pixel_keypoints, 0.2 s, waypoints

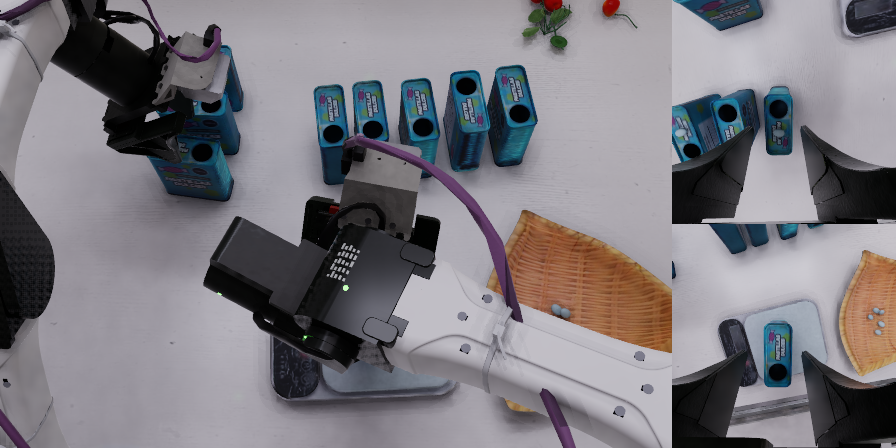R 32 47 729, 19 -31 93, 97 19 -14, 61. L -167 -100 834, 62 39 68, -16 91 -38, 55. Camera 855, -4 -39 -92

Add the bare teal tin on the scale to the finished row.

R513666539490573533575599535 L255276500340405501355322499
